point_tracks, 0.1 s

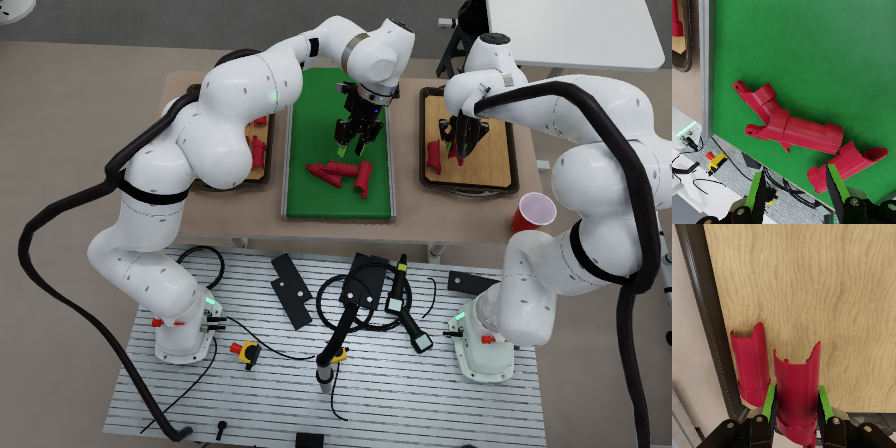R 350 -223 1222, -3 58 82, 100 9 -3, 39. L 39 -198 1147, -29 73 61, 81 -15 57, 57. Camera 1085, 1 -42 -91
0: (467.5, 114.9, 1.124)
1: (445.7, 146.6, 1.223)
2: (466.1, 148.3, 1.221)
10: (364.8, 112.4, 1.073)
11: (361.2, 151.0, 1.168)
12: (338.9, 152.6, 1.125)

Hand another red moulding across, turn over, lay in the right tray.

0: (465.0, 119.9, 1.142)
1: (450.3, 151.6, 1.240)
2: (457.2, 152.2, 1.239)
10: (360.6, 113.3, 1.066)
11: (357.9, 149.5, 1.168)
12: (337.3, 154.8, 1.123)
